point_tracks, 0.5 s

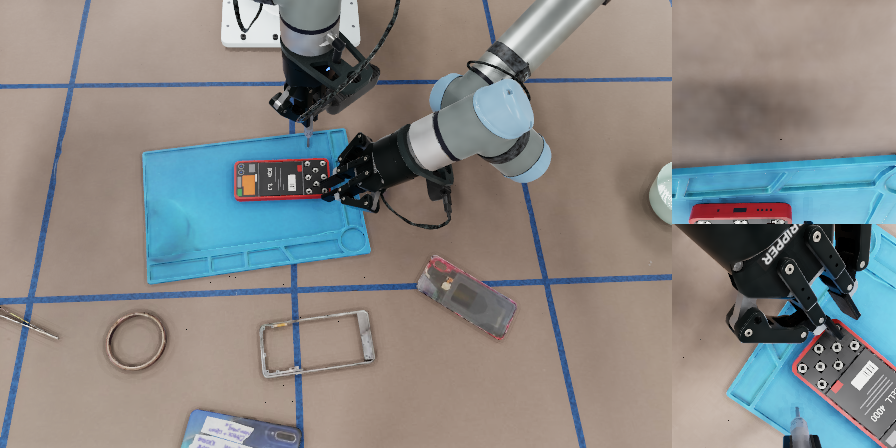R -44 -171 851, -6 41 91, -73 61 -32, 15. L -10 -56 874, -75 31 59, 6 91 -40, 22. Camera 805, 5 -41 -91
0: (309.3, 64.5, 0.742)
1: (316.4, 110.0, 0.857)
2: (300.1, 121.9, 0.846)
10: (389.5, 162.0, 0.804)
11: (330.5, 201.4, 0.866)
12: (329.1, 178.4, 0.883)

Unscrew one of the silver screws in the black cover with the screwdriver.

0: (309.8, 55.3, 0.724)
1: (313.8, 105.6, 0.837)
2: (304.2, 112.6, 0.831)
10: (389.6, 162.0, 0.804)
11: (330.6, 201.3, 0.866)
12: (329.2, 178.3, 0.883)
